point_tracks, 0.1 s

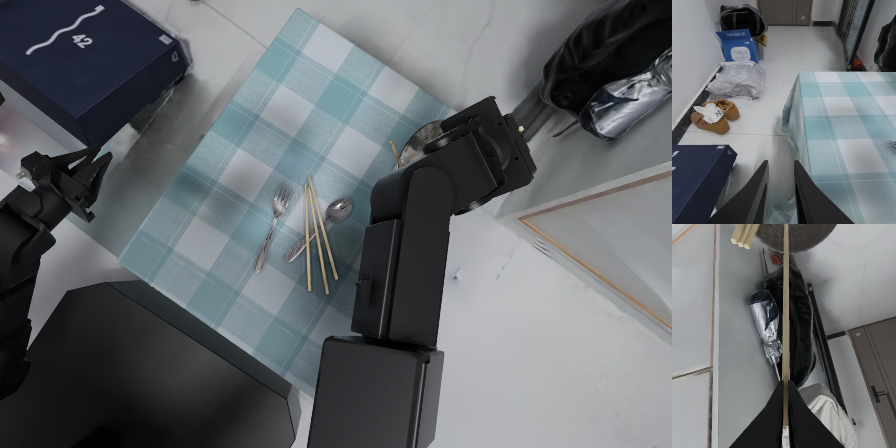R 211 -109 611, 56 -35 75, -46 -89 -7, 3. L -364 -106 774, 51 -74 43, 84 55 -5, 19. Camera 936, 0 -9 -100
0: (474.1, 159.3, 0.521)
1: (512.5, 142.8, 0.612)
2: (504.4, 125.9, 0.611)
10: (40.6, 212.0, 0.722)
11: (110.5, 161.9, 0.773)
12: (89.9, 148.2, 0.775)

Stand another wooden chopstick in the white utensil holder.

0: (463.1, 160.5, 0.543)
1: (499.0, 142.9, 0.636)
2: (492.1, 128.7, 0.634)
10: (40.7, 212.0, 0.722)
11: (110.6, 162.0, 0.773)
12: (89.8, 148.2, 0.774)
